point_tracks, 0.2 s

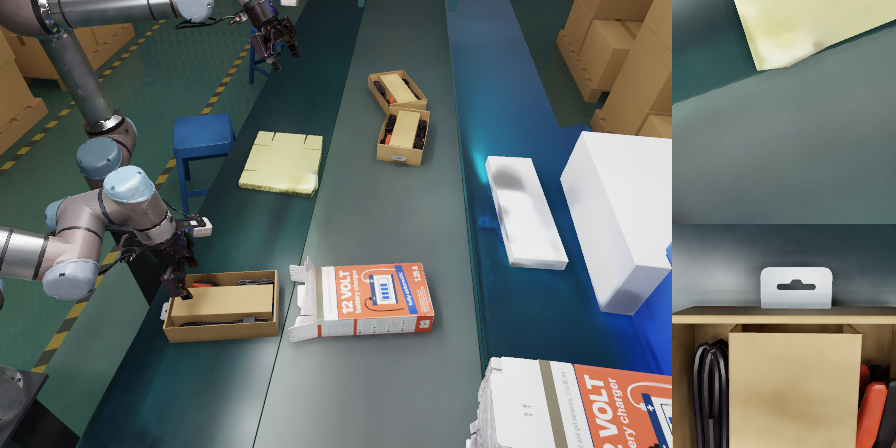R -335 135 1030, 17 69 71, -6 -71 70, 88. L -126 -427 1180, 44 78 45, 47 -62 62, 87. Camera 961, 0 -70 -71
0: (169.6, 248.6, 0.945)
1: (188.0, 301.2, 0.992)
2: (195.7, 264.1, 1.067)
10: (265.9, 19.4, 1.126)
11: (299.3, 56.0, 1.213)
12: (277.6, 72.1, 1.147)

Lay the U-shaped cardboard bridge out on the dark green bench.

0: (202.5, 266.1, 0.987)
1: (210.2, 316.6, 1.035)
2: (215.7, 279.9, 1.110)
10: (265.9, 19.4, 1.126)
11: (299.4, 56.0, 1.214)
12: (277.6, 72.1, 1.147)
